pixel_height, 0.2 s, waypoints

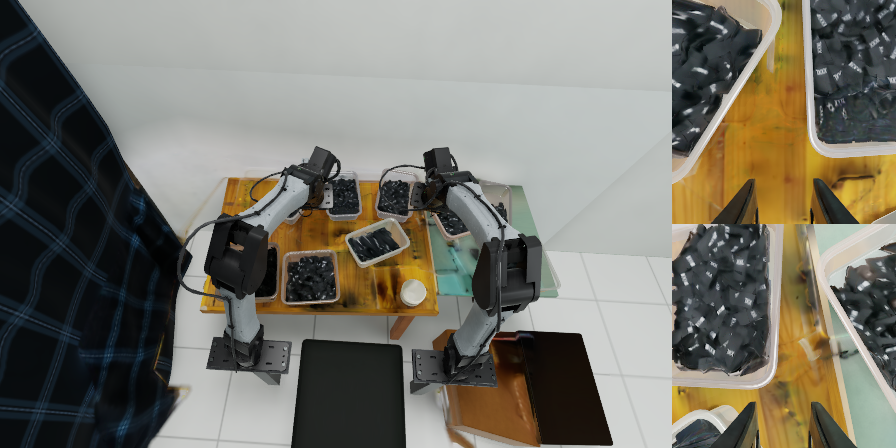R 262 827 572, 0 90 43, 98 9 -19, 26. L -46 839 578, 5 91 41, 100 -6 1, 27. Camera 969, 1 86 52, 100 -1 0

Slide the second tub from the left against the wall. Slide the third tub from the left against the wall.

R418198129505507501499 L325195126508495496499
